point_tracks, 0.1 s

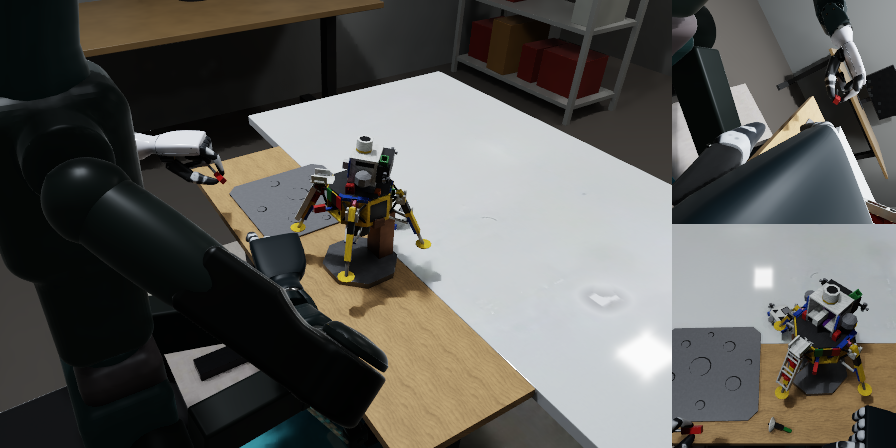R -161 48 993, -63 -15 76, 20 -98 -3, 34, tips -29 54 215, -22 103 208, -28 67 143, -46 80 131, -69 90 130. L -246 -97 1174, 79 61 3, 61 -79 -7, 12, tips 9 78 217, 3 111 213, 16 74 153, 34 84 140, 58 94 142. Camera 747, -1 -81 -58
0: (283.9, 264.3, 0.902)
1: (243.6, 265.3, 0.994)
2: (249.4, 236.1, 0.992)
3: (-0.029, 0.054, 0.215)
4: (-0.022, 0.103, 0.208)
5: (-0.028, 0.067, 0.143)
6: (-0.046, 0.080, 0.131)
7: (-0.069, 0.090, 0.130)
10: (174.8, 143.7, 1.169)
11: (224.6, 172.3, 1.172)
12: (215.8, 184.2, 1.175)
13: (0.009, 0.078, 0.217)
14: (0.003, 0.111, 0.213)
15: (0.016, 0.074, 0.153)
16: (0.034, 0.084, 0.140)
17: (0.058, 0.094, 0.142)

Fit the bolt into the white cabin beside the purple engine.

0: (279.3, 263.6, 0.911)
1: (236.5, 261.9, 0.999)
2: (246.9, 229.9, 0.999)
4: (-0.022, 0.102, 0.208)
10: (160.0, 138.5, 1.150)
11: (210.5, 167.6, 1.153)
12: (205.4, 175.5, 1.156)
